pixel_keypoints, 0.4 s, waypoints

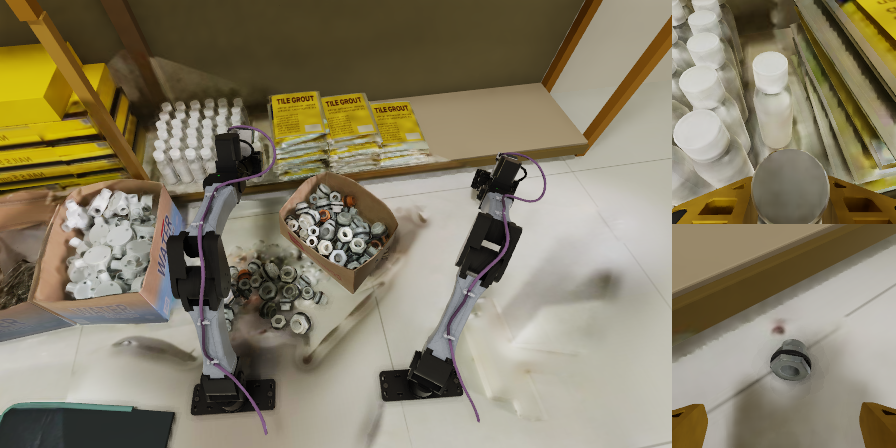R 508 -139 1147, 37 -31 88, 90 34 -26, 72. L -249 -199 1042, 6 -46 89, 100 5 -4, 26. Camera 968, 0 -56 -83

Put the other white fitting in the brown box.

R659455525643433523674448522 L403419501419399501412399500
